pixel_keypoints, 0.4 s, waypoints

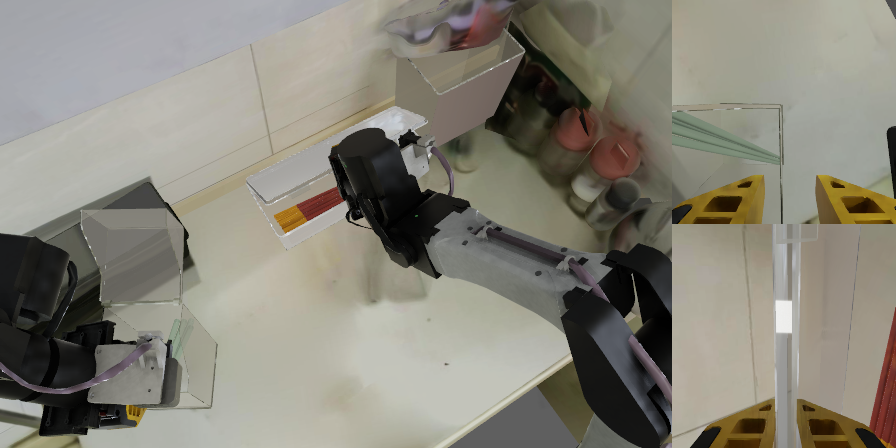R 15 -98 800, -28 -49 83, 28 78 55, 5. L -213 178 596, 39 40 83, 3 90 -44, 24. Camera 806, 0 -43 -91

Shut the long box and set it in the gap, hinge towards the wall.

R534440522504369513511401522 L212718500300776502306719498
